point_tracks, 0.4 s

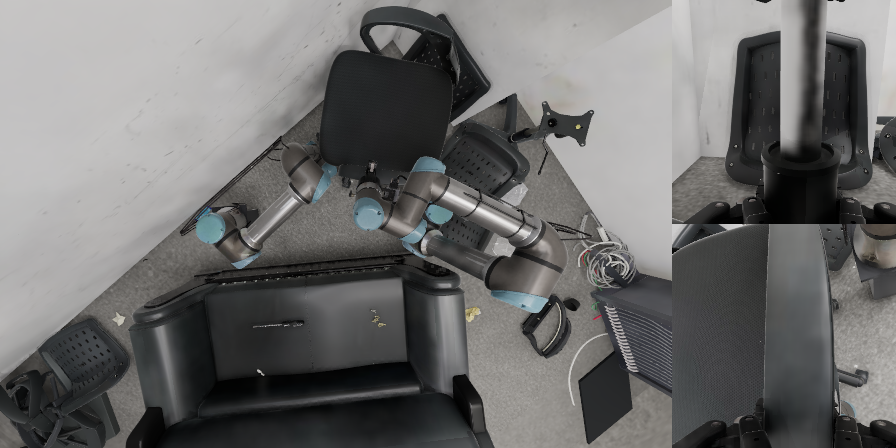R 118 -180 864, 13 -52 84, -11 84 53, 48. L 179 -479 1279, 71 -68 16, 68 73 11, 48. Camera 1529, 5 11 -99
0: (369.1, 186.2, 0.763)
1: (371.4, 163.6, 0.846)
2: (367.8, 181.9, 0.882)
10: (354.2, 146.7, 1.260)
11: (374.7, 137.2, 1.283)
12: (366.0, 127.1, 1.276)

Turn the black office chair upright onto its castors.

0: (367.7, 186.9, 0.767)
1: (369.1, 169.7, 0.860)
2: (367.6, 177.2, 0.875)
10: (354.1, 146.8, 1.260)
11: (372.0, 134.3, 1.281)
12: (368.4, 130.1, 1.278)
